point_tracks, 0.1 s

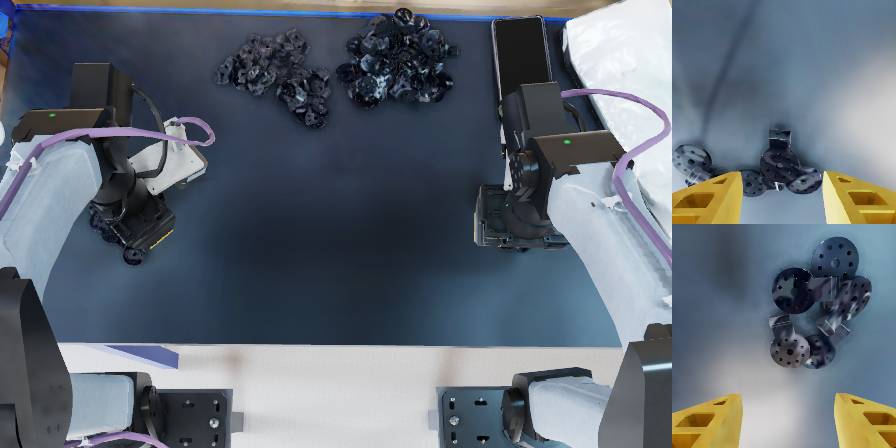R 216 8 824, 7 24 97, 100 4 -8, 44. L -240 -11 840, -1 26 97, 67 72 -19, 37. Camera 854, 0 -28 -96
0: (534.9, 204.4, 0.708)
1: (487.3, 230.0, 0.827)
2: (540.4, 231.9, 0.822)
10: (112.8, 184.3, 0.724)
11: (157.0, 231.6, 0.835)
12: (128.8, 198.8, 0.845)

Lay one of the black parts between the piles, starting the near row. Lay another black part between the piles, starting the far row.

0: (522.6, 205.0, 0.745)
1: (484.6, 232.3, 0.864)
2: (535.9, 235.6, 0.854)
10: (124.4, 188.0, 0.756)
11: (165.6, 234.2, 0.866)
12: (139.3, 202.8, 0.877)
